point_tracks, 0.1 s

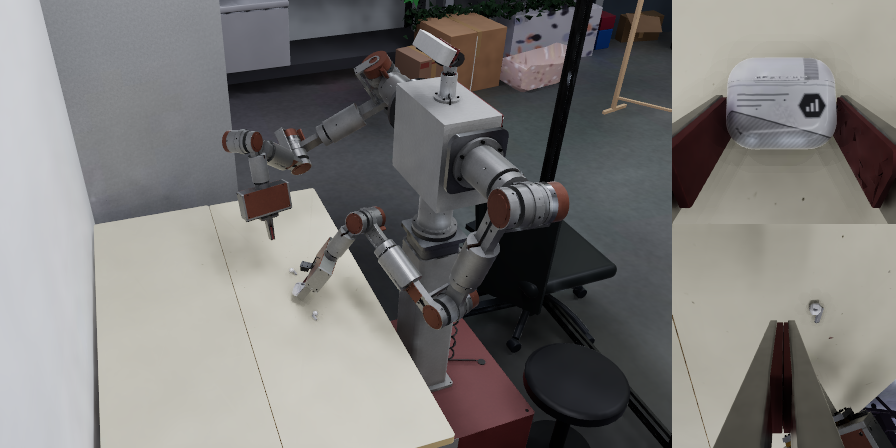R -199 34 2002, 13 92 37, 87 -29 41, 0. L -93 192 1943, -50 66 57, 20 -55 81, 53. Camera 1290, 0 -83 -56
0: (264.7, 198.6, 1.958)
1: (268.4, 236.1, 1.998)
2: (274.3, 234.2, 2.006)
10: (324.6, 263.4, 1.875)
11: (307.9, 280.8, 1.973)
12: (302.0, 296.3, 1.914)

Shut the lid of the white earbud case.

0: (264.7, 198.6, 1.958)
1: (268.3, 236.1, 1.998)
2: (274.3, 234.2, 2.006)
10: (325.6, 261.6, 1.887)
11: (306.0, 285.2, 1.960)
12: (305.1, 292.3, 1.933)
